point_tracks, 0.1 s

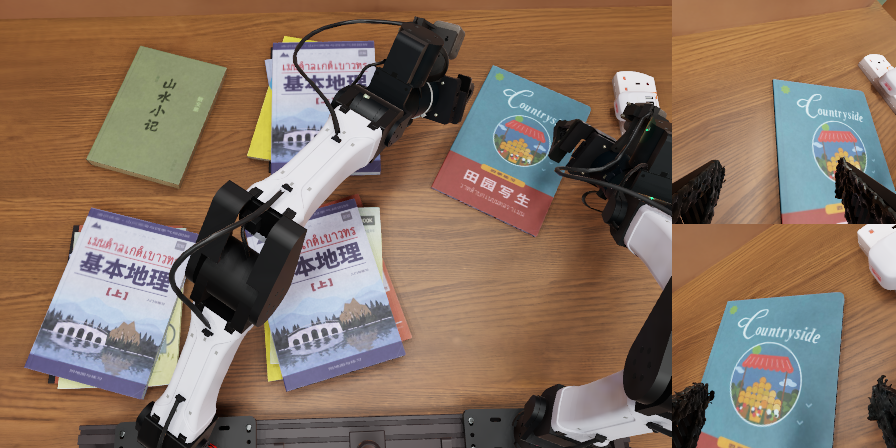R 386 -129 880, -3 -55 83, 89 36 27, 89. L 173 -215 871, 59 -32 74, 79 38 -47, 63. Camera 897, 0 -32 -95
0: (618.8, 178.3, 0.780)
1: (556.6, 126.8, 0.865)
2: (610.7, 155.0, 0.895)
10: (409.4, 96.8, 0.783)
11: (472.6, 91.7, 0.852)
12: (424.8, 77.6, 0.891)

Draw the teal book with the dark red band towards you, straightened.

0: (609.5, 185.4, 0.786)
1: (552.4, 131.7, 0.872)
2: (606.1, 162.2, 0.899)
10: (431.1, 106.4, 0.819)
11: (492.9, 105.7, 0.884)
12: (447.8, 91.4, 0.927)
